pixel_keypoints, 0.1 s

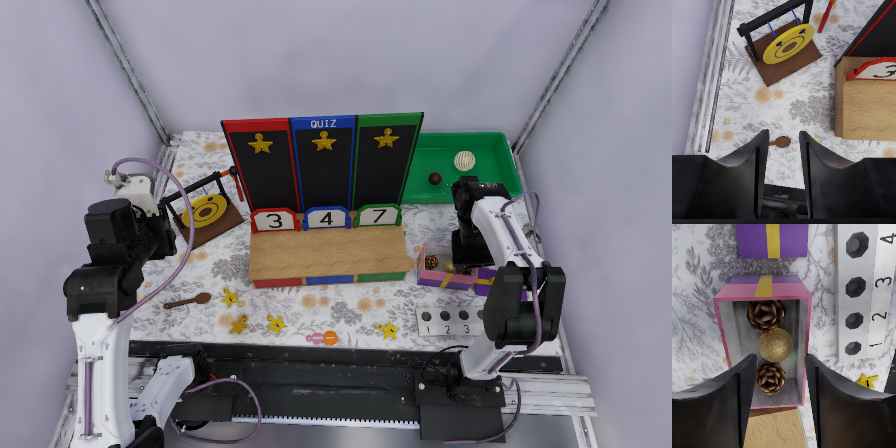R 309 90 970, 33 56 76, -13 82 -55, 44. L -348 19 794, -9 -41 91, 99 -8 6, 28. Camera 999, 1 -51 -86

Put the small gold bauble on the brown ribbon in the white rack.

R620515502621532508622571507 L308558500342513500315516500
